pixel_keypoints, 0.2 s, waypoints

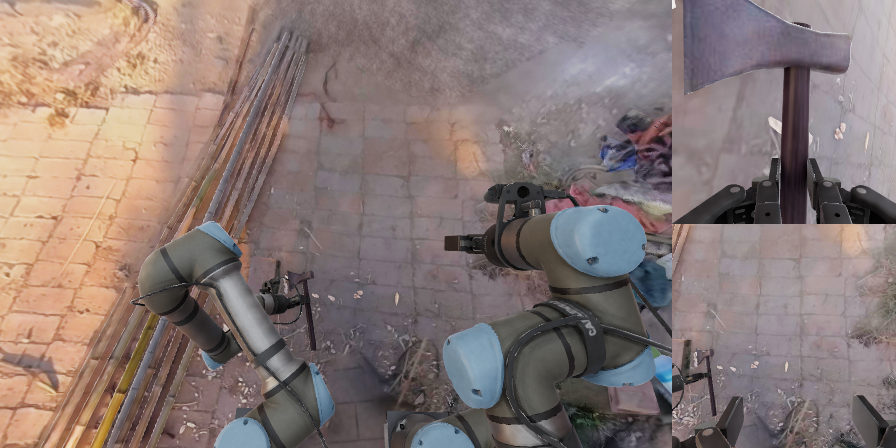R 277 42 640, 0 7 100, 100 4 -1, 87. L -126 317 1305, 71 8 70, 65 -45 -61, 25. Camera 1353, -1 -52 -86

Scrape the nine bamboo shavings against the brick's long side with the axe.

L454617479480612485476615474
